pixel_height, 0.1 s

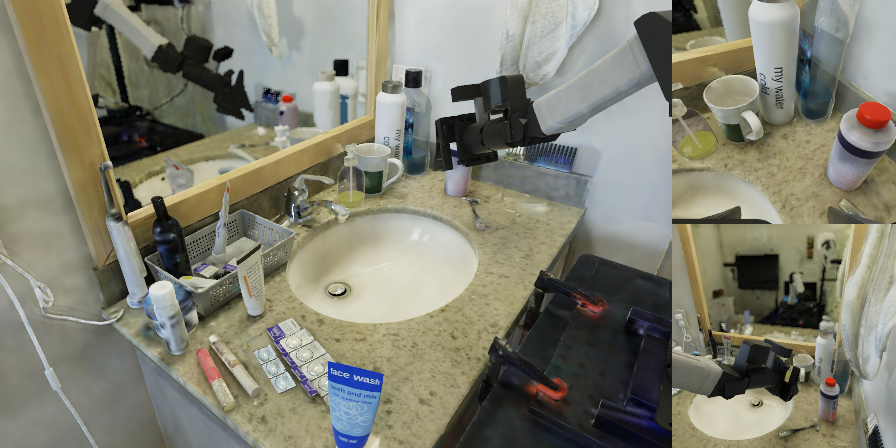R 242 366 876, -35 43 84, 92 0 38, 73. Camera 495, 0 50 86, 100 1 0

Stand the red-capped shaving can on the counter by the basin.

R462173095509509504500
